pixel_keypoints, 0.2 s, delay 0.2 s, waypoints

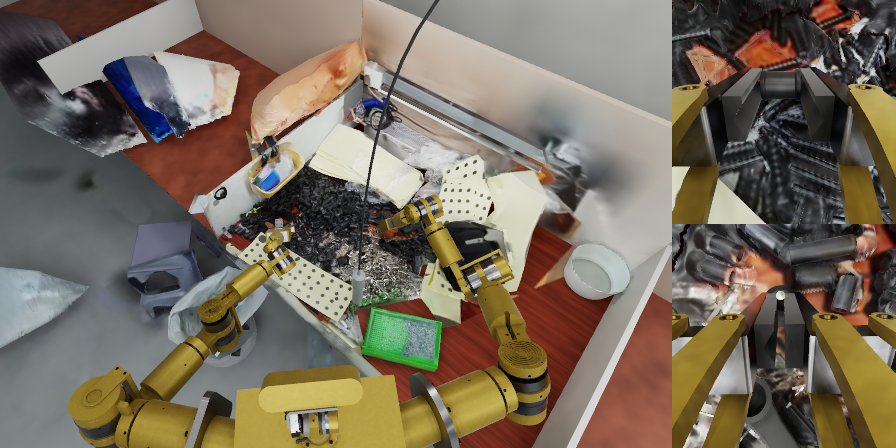R 182 23 1568, -14 15 98, 94 -30 18, 4. L -214 15 1583, -3 -14 99, 100 -9 2, 28. Camera 1346, -2 -55 -83

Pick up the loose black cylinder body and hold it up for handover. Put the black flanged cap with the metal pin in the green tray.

R553503500544510501546508500 L445512500451505500445506500
